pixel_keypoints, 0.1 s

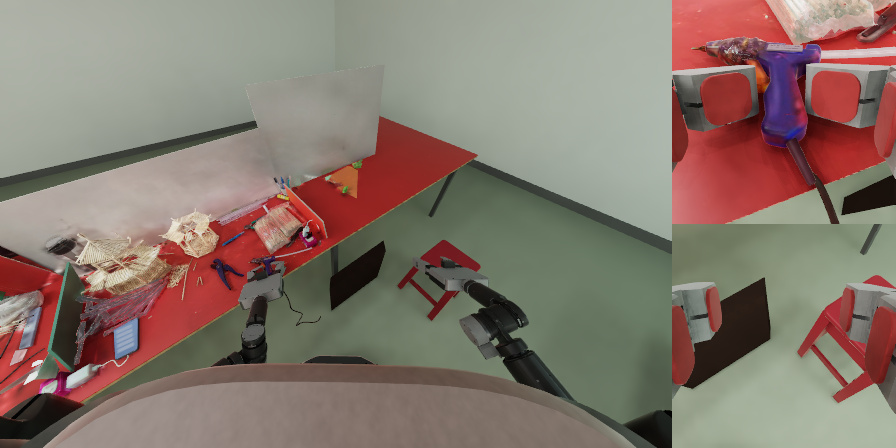R 421 167 854, 2 -10 99, 100 2 -1, 106. L -324 198 897, -25 -24 94, 95 -24 19, 3. Base. Camera 808, -1 -67 -74

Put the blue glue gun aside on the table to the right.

R606568500578554500606555500 L430582503434562501432563504 B500500500
